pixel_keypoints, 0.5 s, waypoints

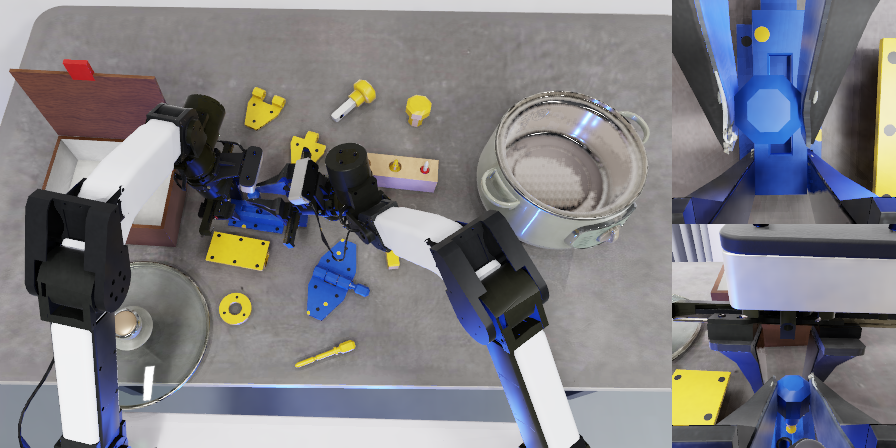R -134 -46 907, -95 -4 30, 16 -91 38, 19. L -172 -27 957, 26 43 86, -17 90 -40, 28. Camera 882, 1 -41 -91

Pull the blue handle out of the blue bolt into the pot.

R488458493416463495419446487 L369424500400485506403469494
